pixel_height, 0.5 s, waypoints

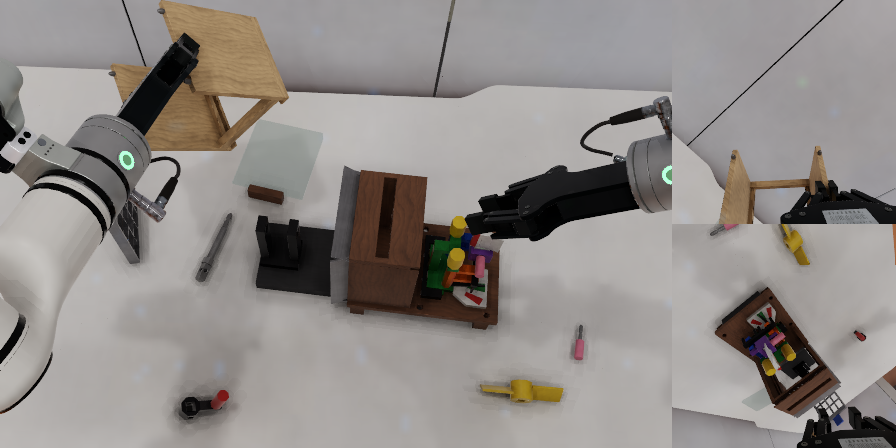R 135 558 297, -73 66 15, -51 -39 -77, 26. L -135 491 425, 22 31 93, 64 -76 10, 6. Camera 776, 0 89 46, 100 0 0

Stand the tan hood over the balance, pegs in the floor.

R439210268456529542501 L211167296517502433494
